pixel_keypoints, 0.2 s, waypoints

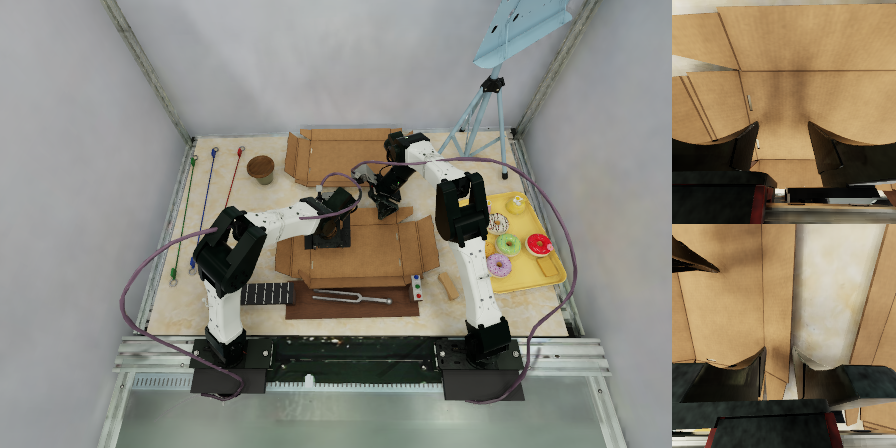R 131 -41 1090, -54 59 60, -1 -72 70, 40. L -22 62 1050, 4 14 99, 100 -4 -3, 76. Camera 960, -4 -50 -87

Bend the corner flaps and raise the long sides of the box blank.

R568442504544492499542470506 L490527501510532501474533501
